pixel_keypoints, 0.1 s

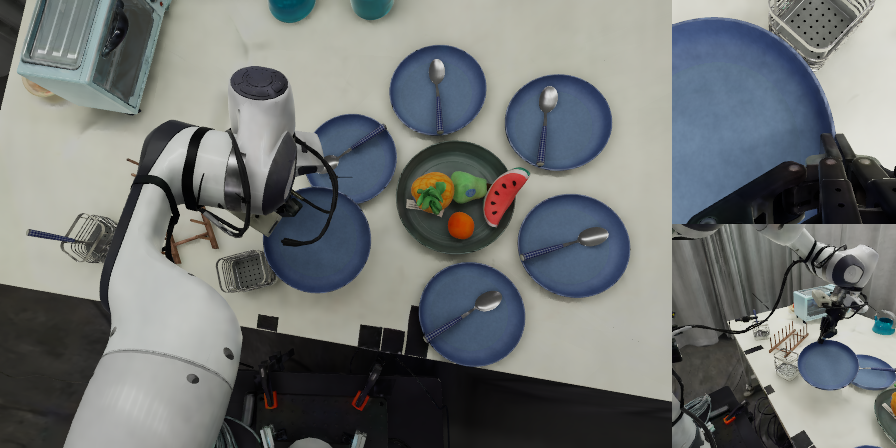R -126 -24 794, -10 43 90, -83 -53 17, 4. Camera 926, -15 -12 -98

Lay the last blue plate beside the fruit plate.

R443442510452500503444493504
